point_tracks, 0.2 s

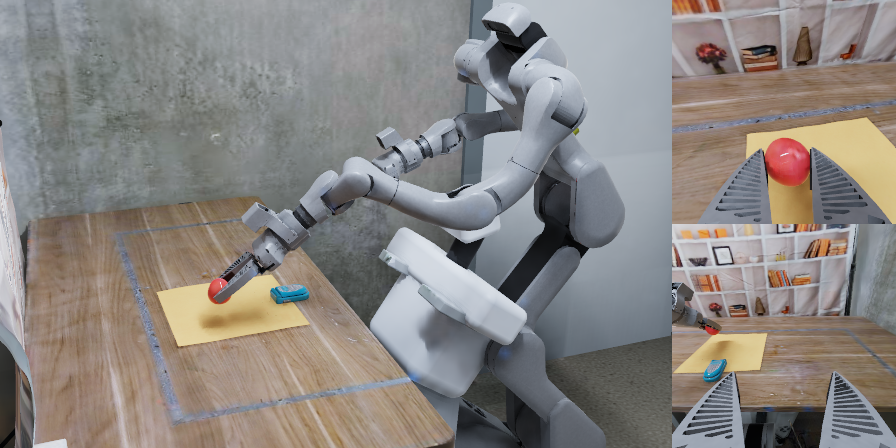R 16 -94 2180, -87 46 -17, -33 -31 89, 119. L -260 148 1797, -75 65 7, -21 -34 92, 58. Camera 845, 0 -94 -34
0: (379.9, 169.8, 2.200)
1: (350.8, 196.7, 2.118)
2: (333.4, 182.6, 2.241)
10: (260.0, 255.1, 1.788)
11: (218.9, 283.0, 1.832)
12: (221.4, 297.2, 1.761)

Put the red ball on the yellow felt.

0: (379.9, 169.8, 2.200)
1: (350.8, 196.7, 2.118)
2: (333.4, 182.7, 2.241)
10: (262.0, 251.3, 1.815)
11: (222.0, 279.0, 1.859)
12: (223.8, 292.1, 1.792)
